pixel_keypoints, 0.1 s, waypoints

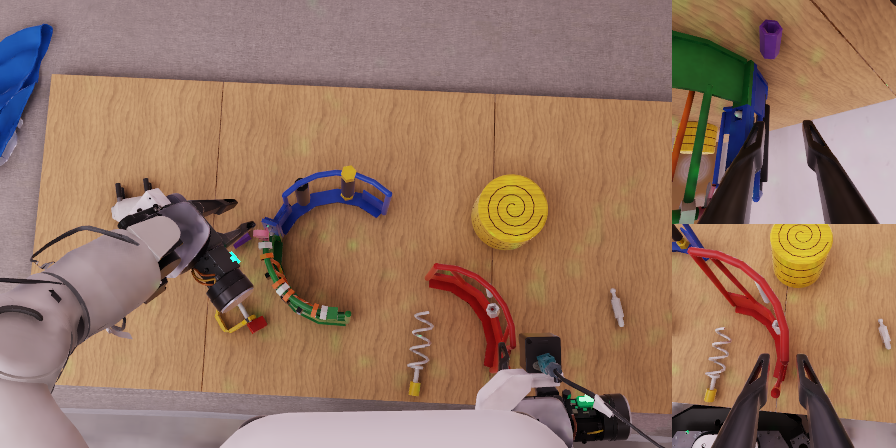R 173 120 915, -4 -59 81, 100 -4 2, 19. L -107 -6 991, 46 -23 86, -64 -75 15, 27. Camera 1058, 0 -18 -98

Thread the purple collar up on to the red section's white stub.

R704830500656687500700684500 L328540509382474509411530509
